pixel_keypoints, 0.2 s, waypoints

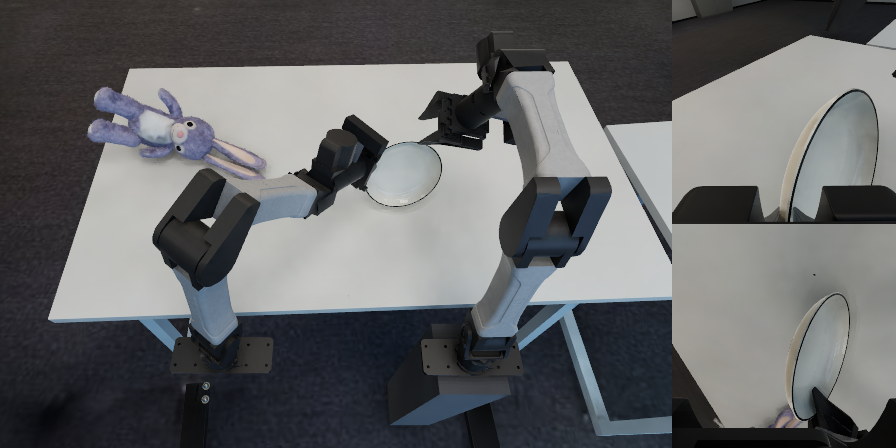R 179 -194 824, -30 18 94, -6 98 -20, 52. L 79 -129 918, 61 -42 67, 72 64 -26, 9. Camera 846, 1 -51 -86

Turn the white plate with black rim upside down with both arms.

R620319504587333503585385501 L500440489533412493527404489
